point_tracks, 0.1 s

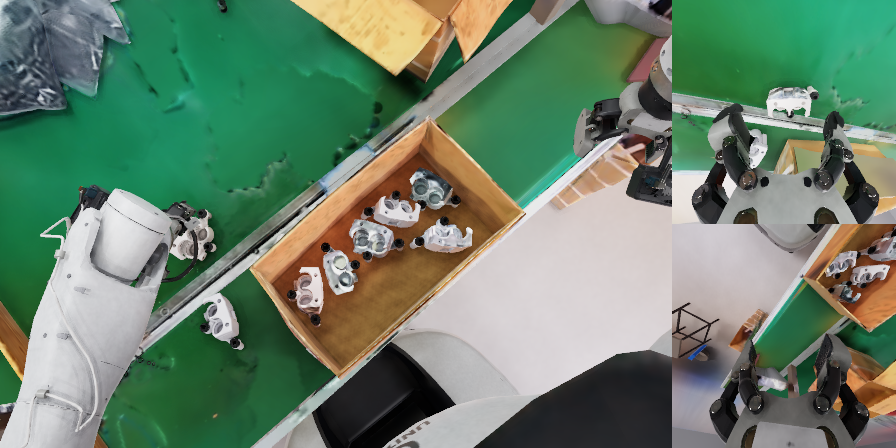R 366 -99 705, -4 38 92, -98 -21 4, 89. L -270 21 872, -8 1 100, 51 -86 5, 98. Camera 958, 0 -22 -98
0: (666.5, 95.6, 0.594)
1: (651.9, 158.2, 0.702)
2: (570.4, 141.8, 0.707)
10: (152.6, 238.2, 0.753)
11: (191.2, 206.0, 0.875)
12: (153.2, 267.6, 0.869)

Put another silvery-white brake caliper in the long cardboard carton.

0: (666.4, 95.6, 0.594)
1: (651.8, 158.2, 0.702)
2: (570.4, 141.8, 0.707)
10: (156.1, 237.6, 0.762)
11: (193.9, 205.7, 0.884)
12: (156.2, 266.7, 0.879)
